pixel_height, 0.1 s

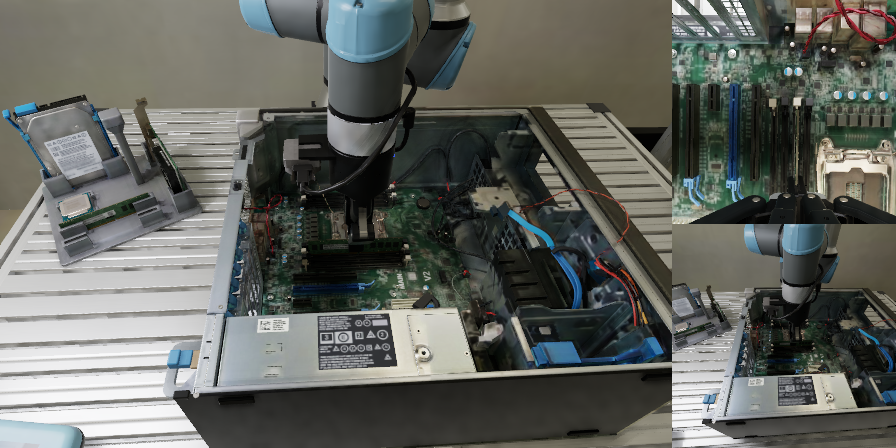R 33 435 375, 1 100 -3, -6 3 100, 3. Camera 485, 1 72 69, 100 -1 0

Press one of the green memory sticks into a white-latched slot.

R356244049500500500497
